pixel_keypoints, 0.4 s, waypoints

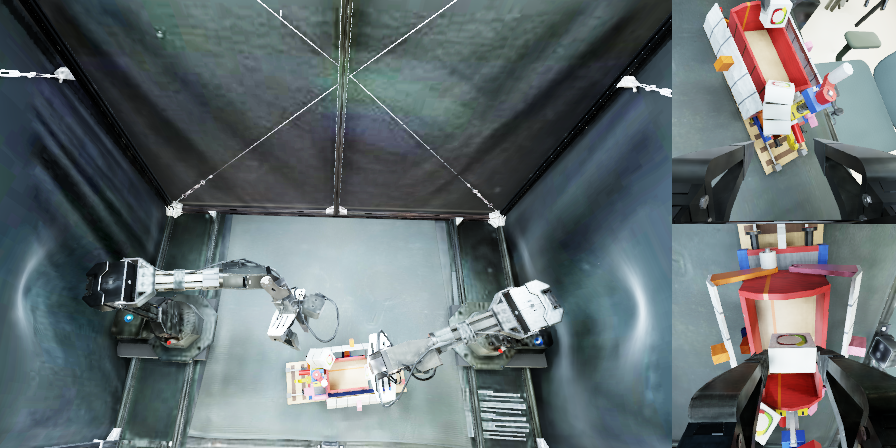R 97 384 985, -5 44 89, 6 90 -44, 35. L -90 300 988, 37 81 45, -31 57 -76, 53. Camera 1235, 2 -45 -89

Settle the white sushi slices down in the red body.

R545710503537710495538723511 L449625523465693510477657515
